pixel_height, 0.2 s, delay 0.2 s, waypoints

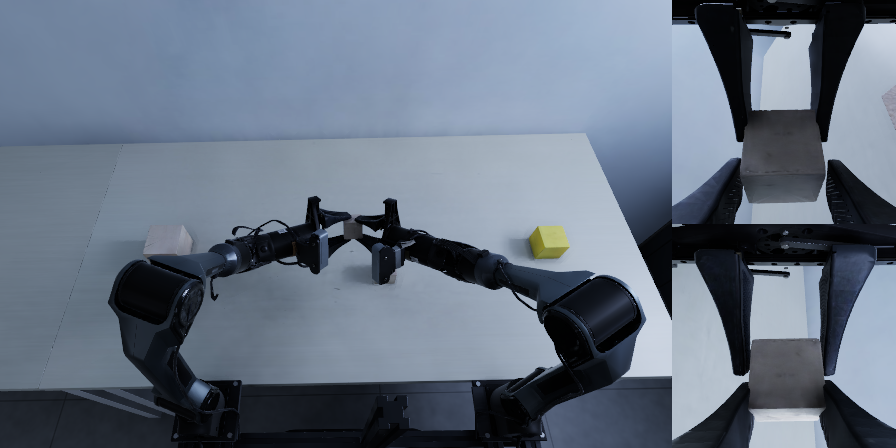R 41 735 444, -78 34 53, -2 -85 52, 39. L 4 741 450, 86 27 43, -1 86 -51, 49. Camera 911, -1 85 53, 100 2 0

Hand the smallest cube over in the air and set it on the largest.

R361229176501500499490 L343228171499500500477
